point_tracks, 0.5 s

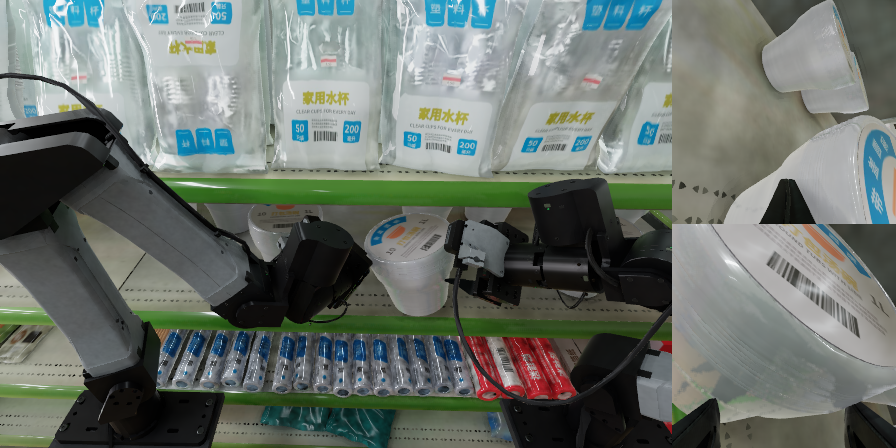R 190 59 560, -54 5 84, 26 -94 23, 62. L 44 55 608, 50 -23 84, 48 -73 -49, 0. Camera 512, 0 -82 -57
0: (535.3, 265.2, 0.459)
1: (453.1, 287.7, 0.550)
2: (462.7, 237.1, 0.569)
10: (324.8, 282.0, 0.507)
11: (365.2, 252.2, 0.603)
12: (359.1, 260.4, 0.612)

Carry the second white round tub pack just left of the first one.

0: (533.2, 278.6, 0.464)
1: (451.1, 306.6, 0.546)
2: (455.4, 254.5, 0.571)
10: (334.2, 271.2, 0.498)
11: (375.9, 238.9, 0.589)
12: (370.3, 247.5, 0.599)
